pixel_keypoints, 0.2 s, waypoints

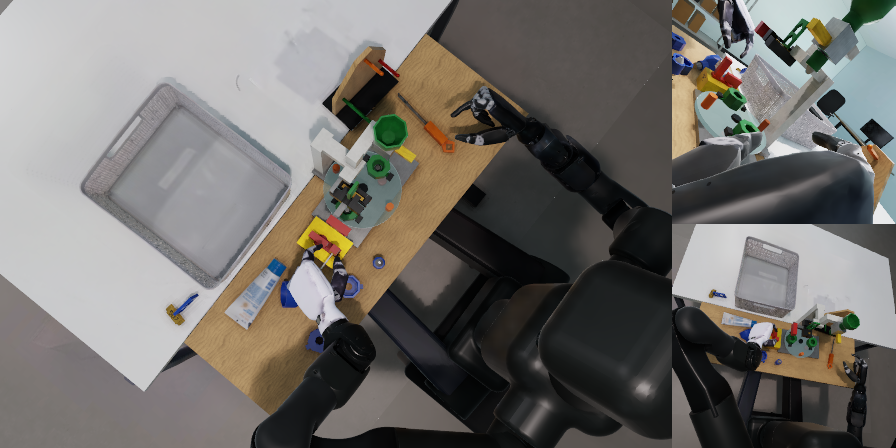R 236 -187 1225, -91 41 -9, -28 -75 -60, 42, tips -31 90 162, -35 150 177, -32 94 110, -52 98 108, -68 101 103. L -13 59 1230, 41 -50 76, -82 -57 6, 32, tips -6 111 159, -5 166 167, 9 105 109, 27 109 111, 48 115 108. Camera 1351, 0 -10 -99

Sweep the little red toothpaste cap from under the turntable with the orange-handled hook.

R667299485618364510609337508 L465600499481533499505559498t500500500i500499500
